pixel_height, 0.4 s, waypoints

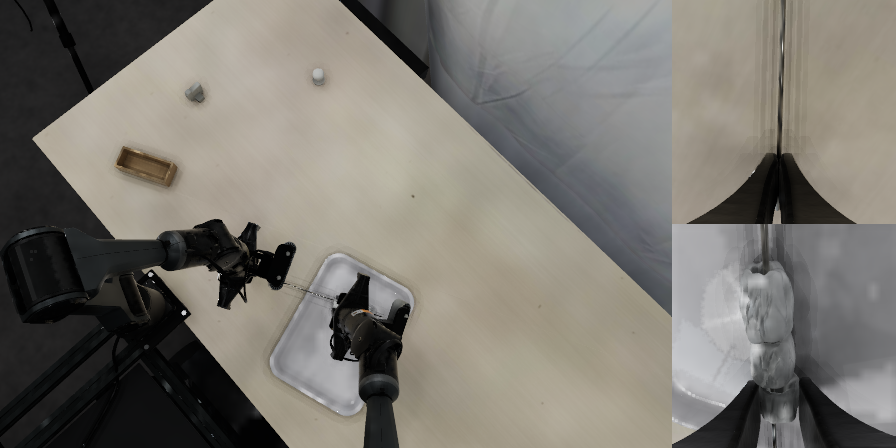R 10 997 68, -25 90 35, -32 27 -91, 21. L -169 989 134, 12 99 -2, -32 2 -95, 1. Camera 1023, 0 97 23, 100 0 0

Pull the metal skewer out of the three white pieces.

R343306028500512500493 L245258038499512500499
